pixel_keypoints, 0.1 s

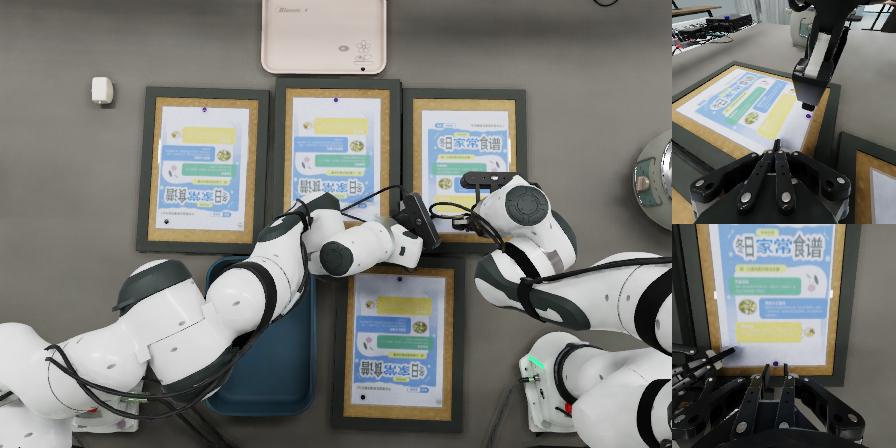R 318 5 1213, 1 10 99, 100 1 -1, 26. L 224 -15 1248, 65 -23 72, 42 91 -8, 0. Camera 1267, 0 -9 -100

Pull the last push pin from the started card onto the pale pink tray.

R648498512625505511642505511 L565510505595499505590484506
